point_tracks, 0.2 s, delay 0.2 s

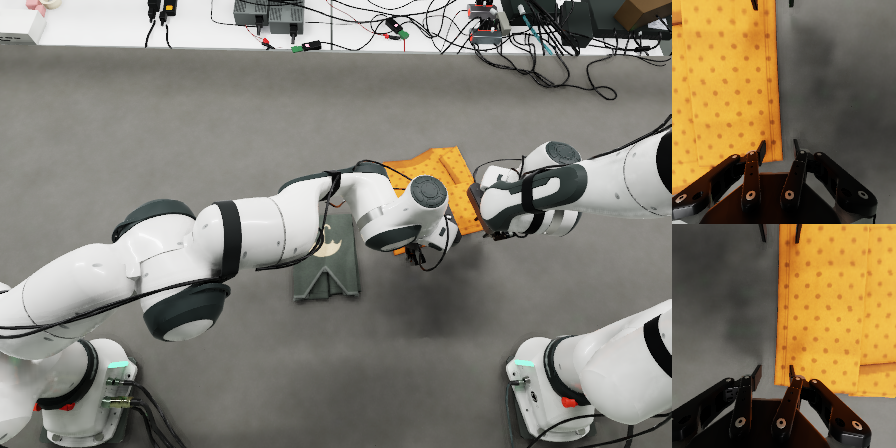R 398 7 1088, -10 41 91, -31 -88 36, 49. L 186 66 1064, 5 37 93, 28 89 -36, 50. Camera 1023, 3 -39 -92
0: (504.8, 206.8, 0.979)
1: (489.0, 237.9, 1.075)
2: (477.9, 215.4, 1.100)
10: (412.1, 233.3, 0.953)
11: (410.9, 261.0, 1.052)
12: (402.0, 237.0, 1.077)

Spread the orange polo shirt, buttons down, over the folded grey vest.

0: (502.7, 207.5, 0.987)
1: (486.4, 238.5, 1.083)
2: (475.9, 216.1, 1.108)
10: (411.9, 233.7, 0.957)
11: (410.7, 261.3, 1.056)
12: (401.8, 237.5, 1.081)
